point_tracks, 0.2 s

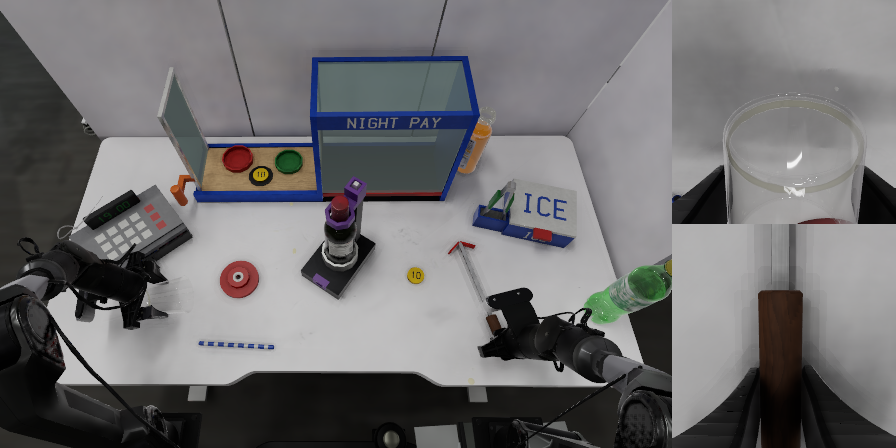R 323 227 827, -5 25 97, 97 -22 11, 20. L -351 148 844, 33 38 86, -14 -88 45, 63. Camera 855, -1 -47 -88
0: (532.6, 340.9, 0.711)
1: (492.2, 342.7, 0.825)
2: (511.1, 337.6, 0.829)
10: (112.5, 282.4, 0.740)
11: (160.9, 278.9, 0.862)
12: (158.8, 318.8, 0.825)

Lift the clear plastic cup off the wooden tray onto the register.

0: (532.6, 341.0, 0.711)
1: (495.2, 341.9, 0.825)
2: (508.2, 338.4, 0.828)
10: (114.9, 286.2, 0.750)
11: (163.4, 283.8, 0.870)
12: (161.3, 321.9, 0.833)
